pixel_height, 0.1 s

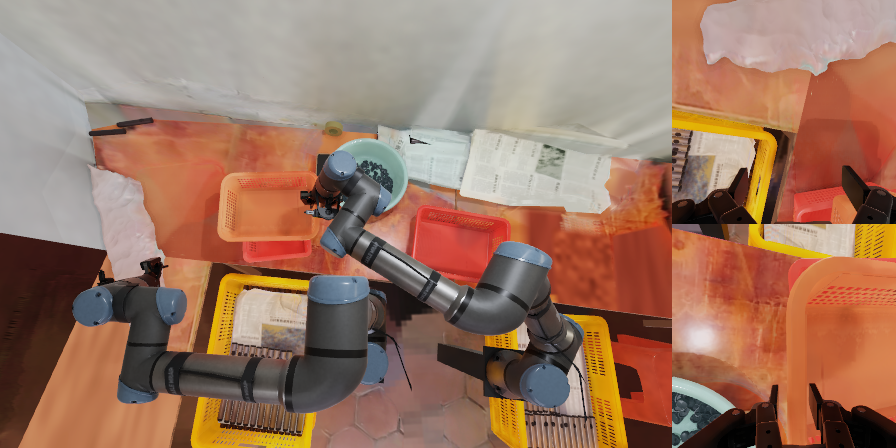R -64 1048 357, -25 97 -1, -97 -25 -2, 32. L -491 972 96, -3 97 26, -13 -26 96, 88. Camera 1231, 0 96 27, 100 0 0

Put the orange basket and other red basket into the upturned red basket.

R316206180500500500468 L167282259500500500500
